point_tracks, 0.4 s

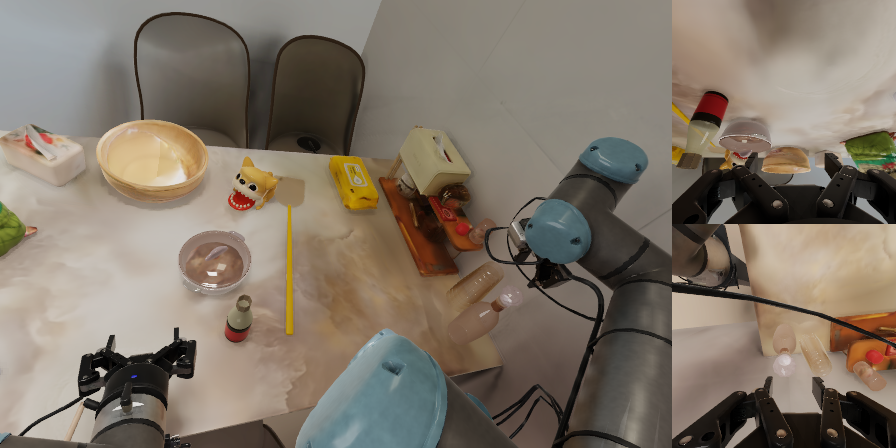R 396 97 728, 4 60 80, -15 -78 60, 56. L -313 185 578, -38 -29 88, -92 1 -40, 88. Camera 773, 31 -62 -72
0: (553.3, 237.9, 0.633)
1: (536.4, 287.4, 0.705)
2: (518.8, 255.7, 0.751)
10: (137.7, 387.3, 0.473)
11: (107.3, 340.9, 0.557)
12: (181.4, 332.0, 0.600)

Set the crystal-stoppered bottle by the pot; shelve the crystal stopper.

0: (550.7, 253.2, 0.640)
1: (537.4, 302.2, 0.712)
2: (512.8, 263.2, 0.765)
10: (137.6, 387.3, 0.473)
11: (107.2, 341.0, 0.557)
12: (181.4, 331.9, 0.600)
